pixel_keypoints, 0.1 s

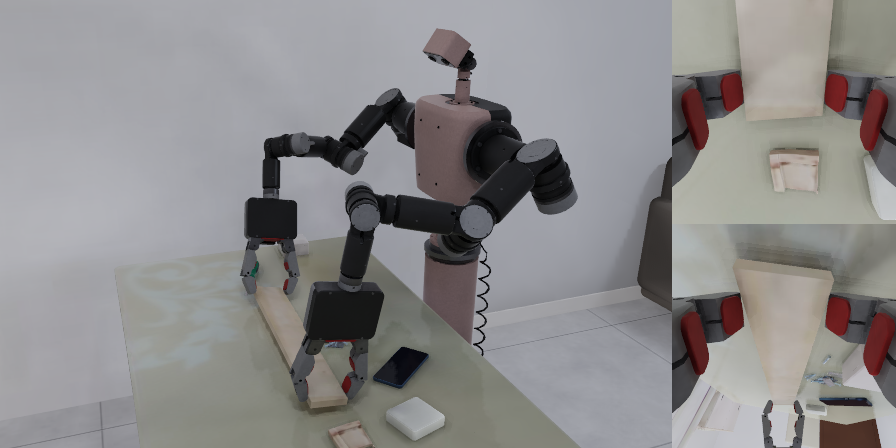R -183 190 1872, 1 98 -17, 94 5 33, 71. L -24 360 1431, -19 90 38, 94 7 32, 72. Camera 857, 0 -94 -34

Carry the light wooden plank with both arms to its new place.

R435540500421603501448604499 L500684501506754500471755502
